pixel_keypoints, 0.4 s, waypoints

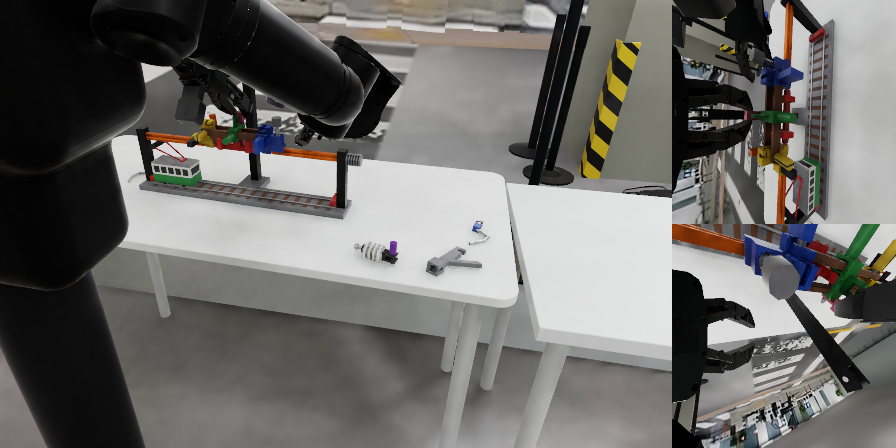R -91 -248 1242, -34 2 94, 30 -94 13, 32. L -234 -270 1138, 20 29 94, -96 -14 24, 17. Camera 559, 1 -86 -50

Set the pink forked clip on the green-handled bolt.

R480344500463375500470344500 L382296503400337501408338505
